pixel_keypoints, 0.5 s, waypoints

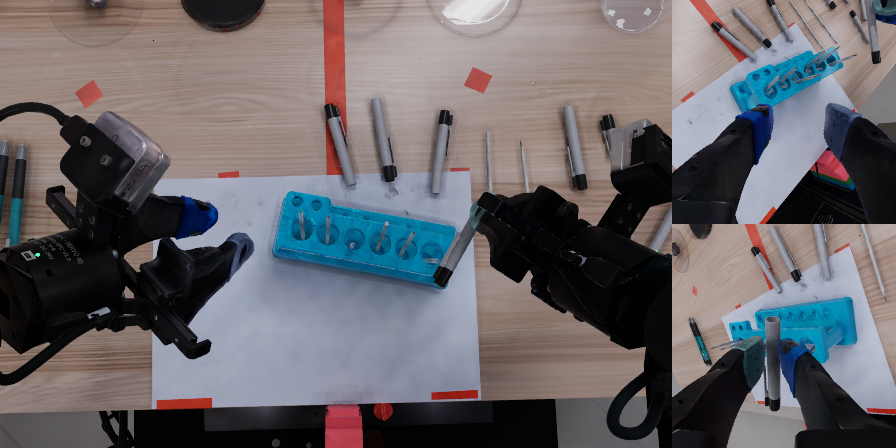R 111 -7 558, -46 -34 82, 71 42 57, 9. L -74 5 515, 69 -24 68, 67 55 -50, 31. Camera 698, 0 -13 -99

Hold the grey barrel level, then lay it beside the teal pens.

R617544499497381445508403446 L229587500413539502373484498
